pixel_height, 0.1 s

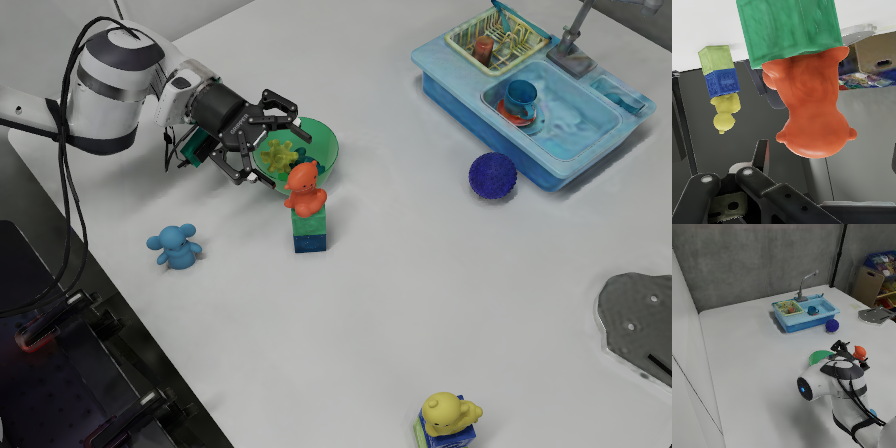R -64 647 529, 81 23 -55, 59 -23 78, 88. Camera 826, 0 84 55, 100 0 0

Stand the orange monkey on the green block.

R272135224499503501500
